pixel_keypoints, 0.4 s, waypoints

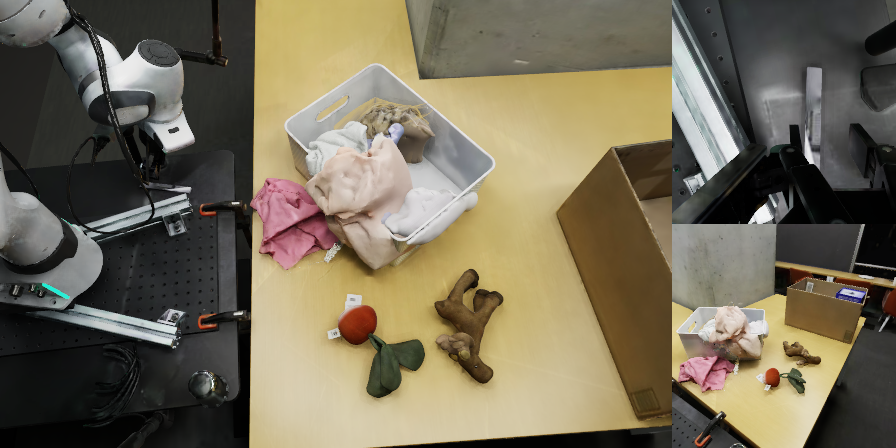R -409 -128 1145, -30 49 82, 11 -84 54, 40. Camera 1041, 0 -45 -89

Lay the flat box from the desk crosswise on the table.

R333399556329458552336429551
